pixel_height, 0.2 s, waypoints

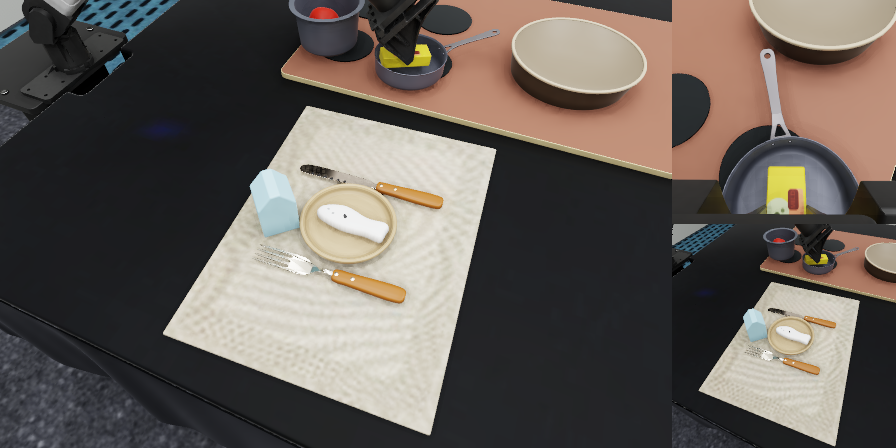R 105 421 647, 67 73 8, 12 0 -99, 30. Camera 468, -1 82 58, 100 2 0

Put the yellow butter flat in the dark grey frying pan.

R409055043500500495470
